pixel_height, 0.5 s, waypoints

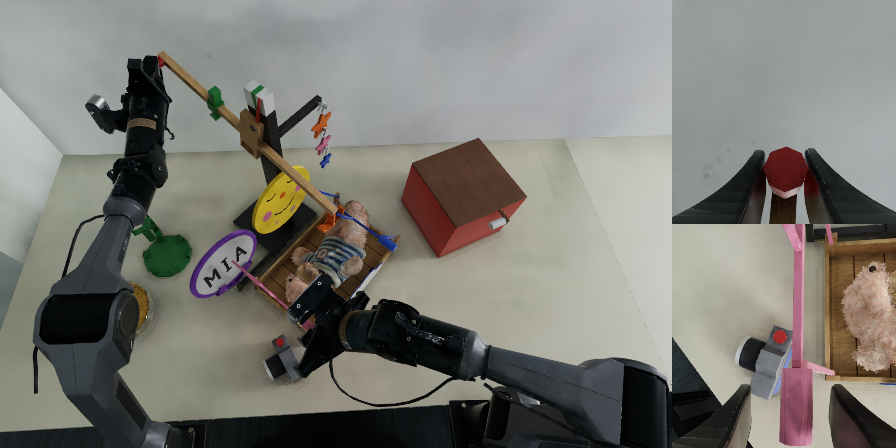R -27 672 161, -48 85 20, 62 17 76, 40. L -329 494 597, -9 -12 99, 13 -99 -11, 18. Camera 895, 2 88 48, 100 -2 0

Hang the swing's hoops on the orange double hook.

R314331217500501500501 L153068401501500500482
